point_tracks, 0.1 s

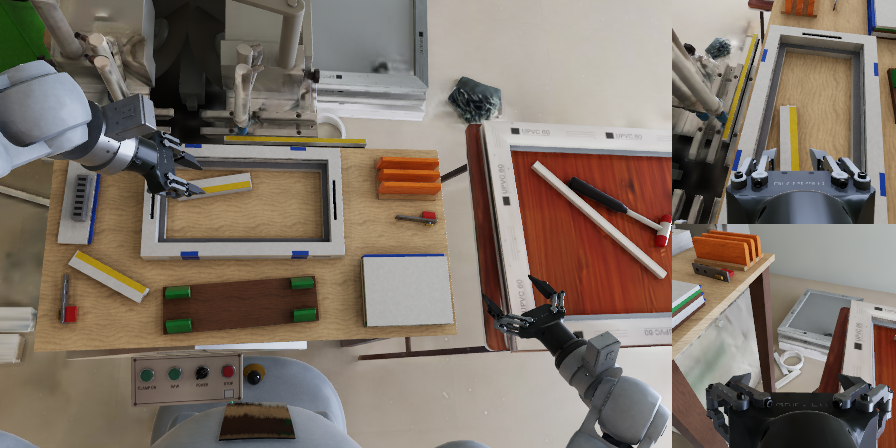R 325 115 979, -38 -57 73, 92 -31 24, 102. L -222 -72 832, 36 16 92, 20 95 -24, 41. Camera 1068, 16 -27 -95
0: (548.2, 329.1, 0.892)
1: (478.2, 295.0, 0.965)
2: (531.6, 273.5, 0.994)
10: (148.6, 158.9, 0.722)
11: (202.3, 197.0, 0.825)
12: (197.4, 162.3, 0.840)

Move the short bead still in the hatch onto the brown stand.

10: (151.7, 157.7, 0.723)
11: (204.7, 196.0, 0.826)
12: (199.3, 160.6, 0.841)
